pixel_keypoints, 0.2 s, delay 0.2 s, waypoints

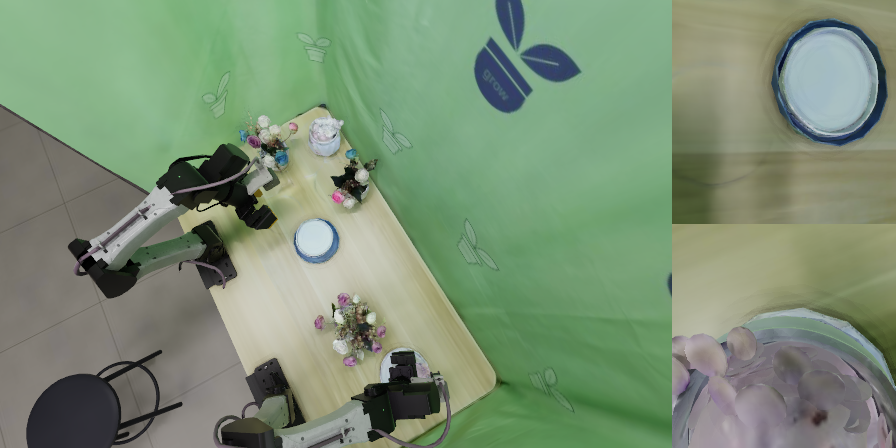R 199 397 860, 50 14 85, 13 96 -24, 93. L -185 -48 885, 53 22 82, 51 69 -51, 93. Camera 1035, 0 -24 -97

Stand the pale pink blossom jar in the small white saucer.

R558756471570697476579775473 L394453499440496498421450502
